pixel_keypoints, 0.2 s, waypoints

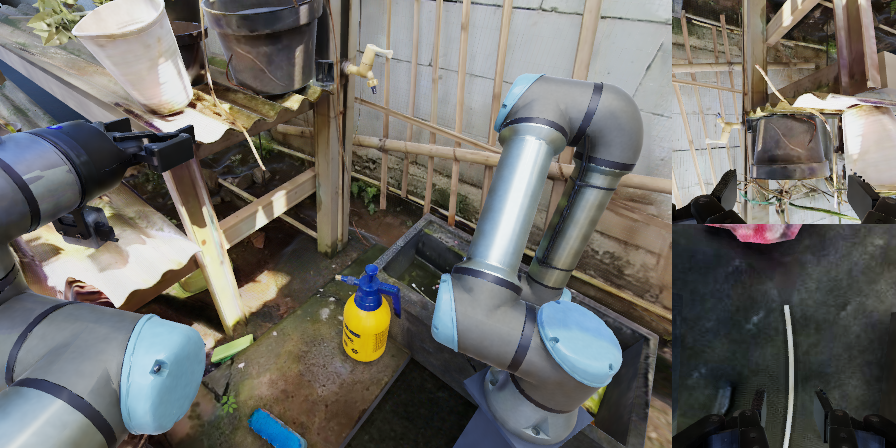R 380 262 1086, -6 73 68, -59 53 -61, 42. L -235 -127 462, 18 -48 86, -98 -16 12, 88. Camera 961, 0 -76 -65

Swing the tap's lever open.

R632588498624612501616635495 L255401499289351499363366499
